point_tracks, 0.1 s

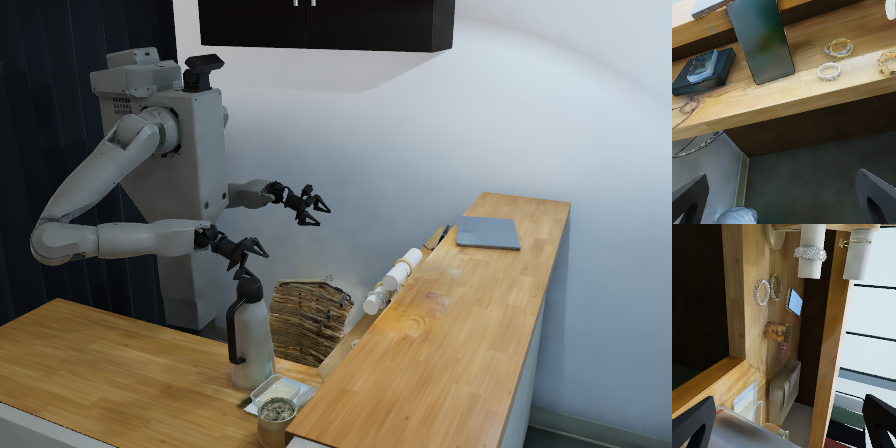R -234 135 1832, 86 47 -18, 36 -83 -43, 89. L -51 -27 2271, 87 45 -17, -43 56 -71, 89. Base. Head 0 40. Camera 960, 0 -94 -34
0: (228.3, 249.1, 1.854)
1: (255.2, 281.4, 1.856)
2: (266.0, 253.4, 1.809)
10: (295.9, 203.1, 2.292)
11: (316.4, 225.0, 2.233)
12: (329.1, 209.3, 2.310)
base: (0.000, 0.000, 0.000)
head: (0.000, 0.697)

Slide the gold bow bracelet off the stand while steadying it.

base: (0.009, 0.004, 0.000)
